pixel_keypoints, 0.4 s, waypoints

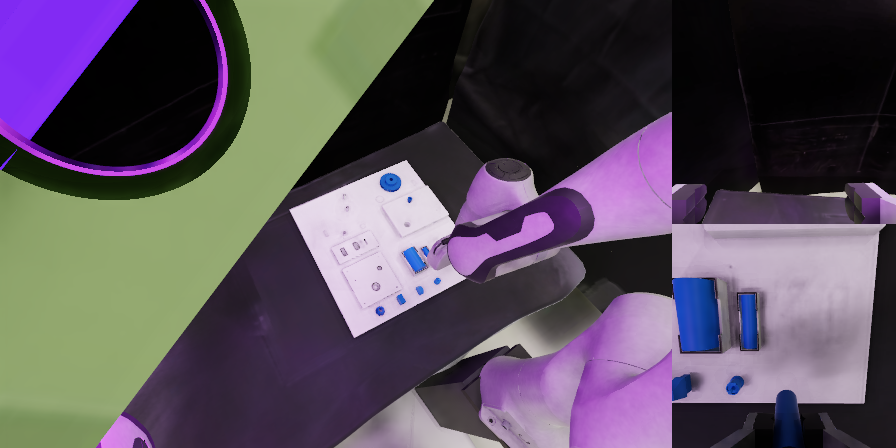R 295 77 778, 4 59 80, 90 -37 23, 15. L -303 43 337, -48 -37 79, 83 -48 28, 78. Camera 813, 0 -46 -89

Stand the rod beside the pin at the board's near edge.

R635522544620566541626561536 L164681500252528500150603500
